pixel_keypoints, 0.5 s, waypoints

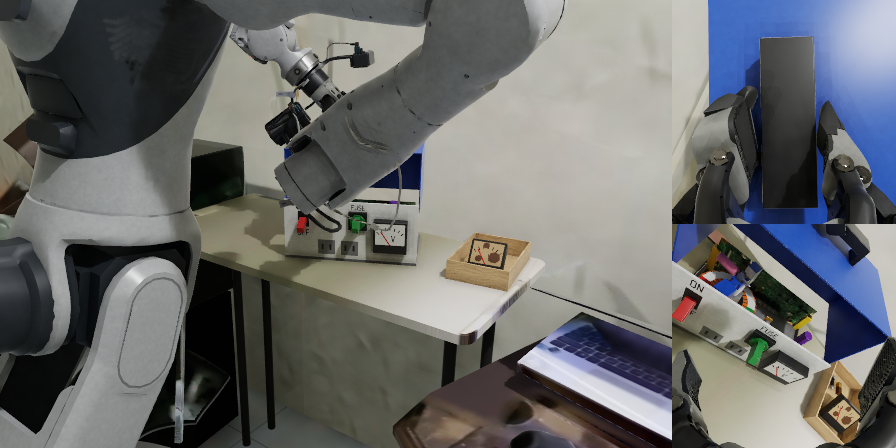R 4 -95 1017, 9 -10 99, 80 -59 -14, 120. L 47 -191 1185, 70 70 11, -19 33 -92, 39. Camera 445, 0 -95 -32

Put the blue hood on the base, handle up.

R495420500470455500536381500 L481331514522396529523393498
